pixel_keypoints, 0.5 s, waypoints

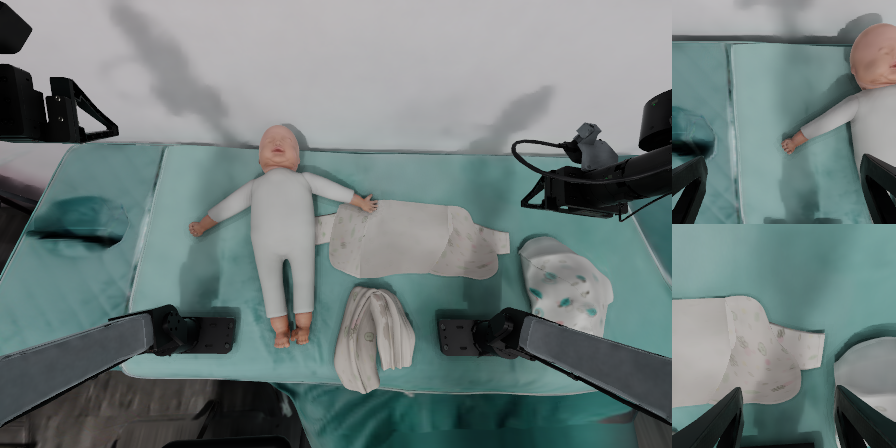R 401 -39 447, -5 17 98, 99 15 3, 60. L -356 -129 307, -2 -12 99, 100 0 2, 98. Camera 569, 2 -36 -93

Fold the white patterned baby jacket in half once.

R749469681675496633706505624 L105291500
